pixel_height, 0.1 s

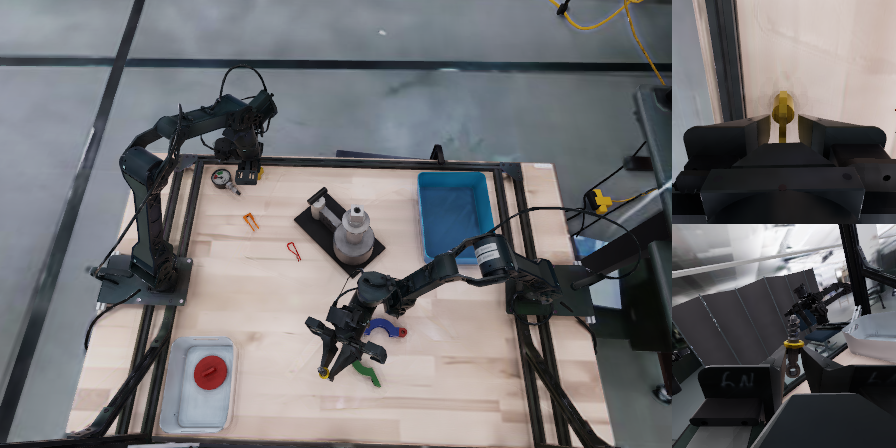R -11 876 78, -48 -10 -87, -83 38 41, 16. L -220 982 625, 0 100 1, -3 1 -100, 22. Camera 1031, 1 91 42, 100 -1 0

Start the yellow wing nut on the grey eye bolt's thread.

R328372155500500500484 L256169046500500500499
